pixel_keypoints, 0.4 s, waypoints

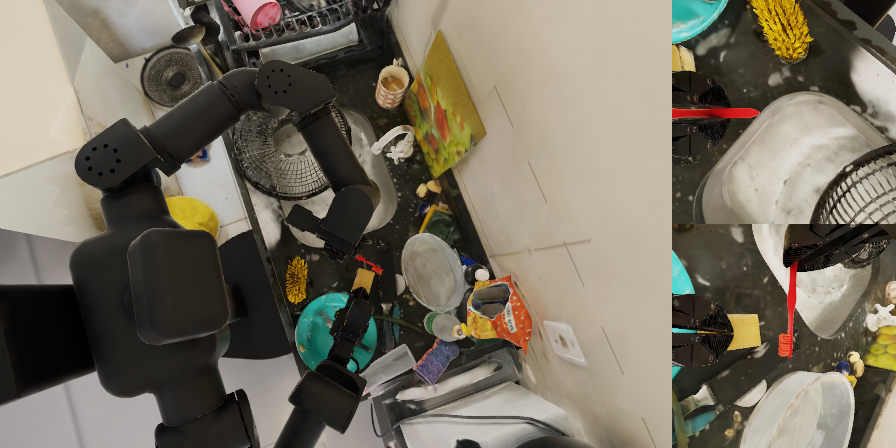R 67 185 1082, 27 -48 83, 91 41 -5, 0. L 11 62 1074, 1 15 99, 48 -87 13, 10. Camera 1158, 0 -15 -99

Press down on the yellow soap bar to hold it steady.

R514658436513600443539616440 L476461484479470485478481486
